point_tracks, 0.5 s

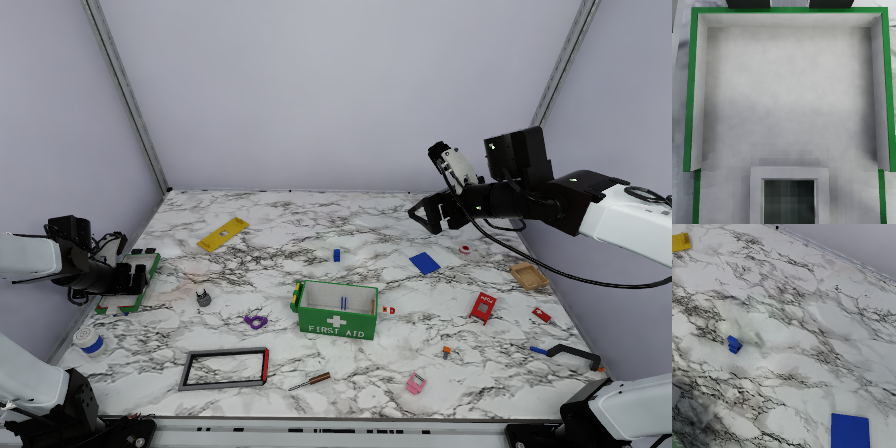R 184 -38 635, -50 -1 86, 80 -37 47, 95. L -496 143 766, -7 32 94, 100 -5 9, 95. Camera 643, 1 -76 -65
0: (486.6, 201.0, 0.531)
1: (410.2, 215.0, 0.608)
2: (450.0, 194.6, 0.662)
10: (91.7, 276.5, 0.653)
11: (150.2, 283.6, 0.771)
12: (98.5, 286.7, 0.762)

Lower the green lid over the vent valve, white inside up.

0: (486.6, 201.1, 0.531)
1: (410.2, 215.1, 0.608)
2: (450.0, 194.7, 0.662)
10: (93.3, 280.9, 0.653)
11: (151.8, 288.6, 0.770)
12: (100.5, 291.8, 0.762)
